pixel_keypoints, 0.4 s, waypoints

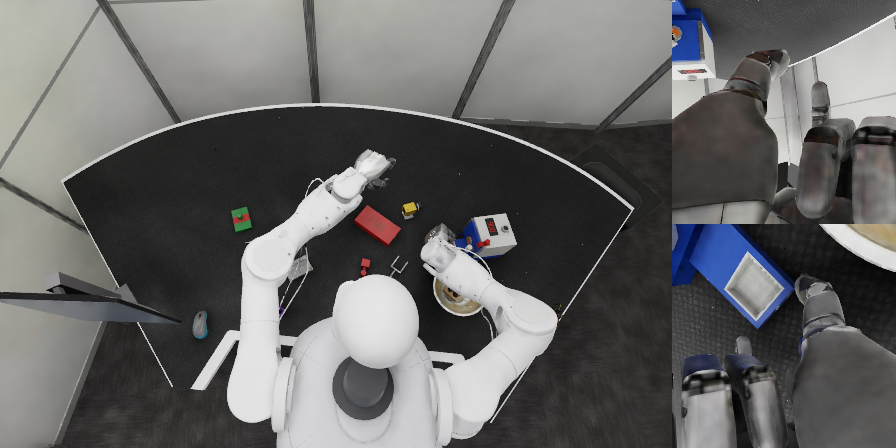R 413 84 1328, 66 26 70, 7 91 -40, 68, tips -62 -57 199, -58 -138 199, -28 -79 95, -8 -80 88, 11 -86 81. L 176 -170 1184, 43 2 90, 29 -95 -12, 30, tips -50 79 191, -48 119 191, -26 85 90, -5 87 85, 13 92 75. Camera 1293, 0 -40 -92

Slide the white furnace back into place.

R596524512609517513614553510t500500500i500500500m500500500 L540416500554412499549438500t500501500i500499500l500500500
